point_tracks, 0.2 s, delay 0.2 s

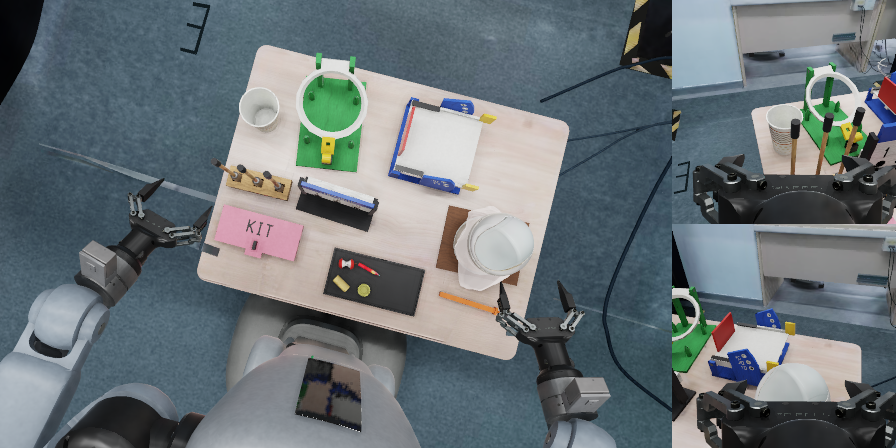R 354 105 858, -2 -79 61, 100 -1 1, 103. L -278 -60 879, 40 -67 62, 87 50 -3, 103. Camera 1138, 0 -5 -100
0: (548.1, 342.8, 0.785)
1: (495.4, 281.5, 0.857)
2: (562.0, 280.5, 0.859)
10: (146.7, 236.2, 0.805)
11: (216.6, 208.5, 0.877)
12: (160.4, 176.2, 0.881)

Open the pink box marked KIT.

10: (146.3, 236.5, 0.805)
11: (215.4, 208.3, 0.878)
12: (160.8, 176.9, 0.881)
